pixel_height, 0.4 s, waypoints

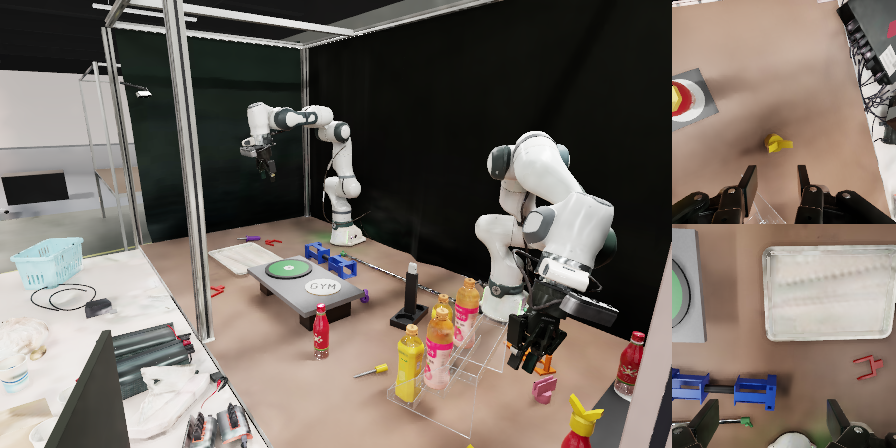R -328 306 1812, 10 99 12, -61 -3 79, 87. L 367 473 636, -37 91 -19, -87 -41 -28, 37. Camera 755, 0 28 96, 100 0 0

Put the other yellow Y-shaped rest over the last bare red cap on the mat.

R268180448500500500499 L506367274491542483498
